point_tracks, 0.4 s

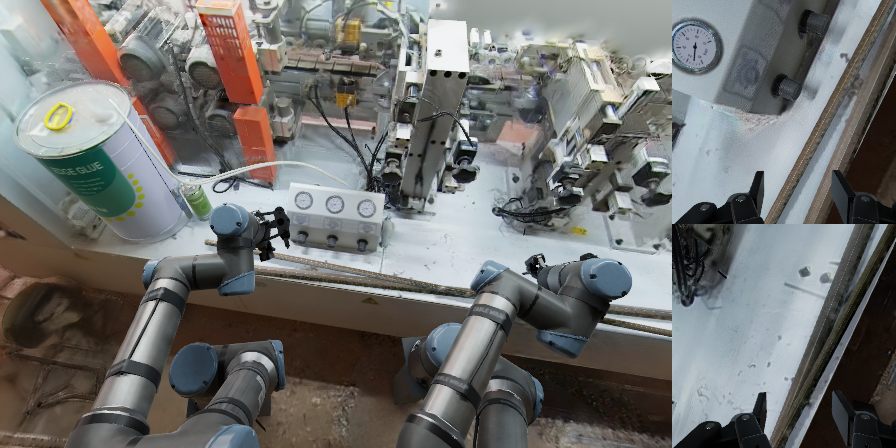R 516 158 943, 9 20 98, 26 94 -21, 57. L -195 47 1045, 10 18 98, 26 94 -20, 58. Camera 1687, -1 -53 -85
0: (554.7, 282.1, 0.826)
1: (526.3, 269.7, 0.952)
2: (537.3, 298.2, 0.935)
10: (256.4, 233.6, 0.927)
11: (272.3, 252.8, 1.037)
12: (266.4, 227.5, 1.052)

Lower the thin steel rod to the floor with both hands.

0: (556.7, 289.5, 0.847)
1: (531.0, 278.7, 0.971)
2: (537.3, 303.2, 0.957)
10: (265.5, 238.2, 0.947)
11: (278.2, 255.8, 1.057)
12: (275.9, 234.1, 1.071)
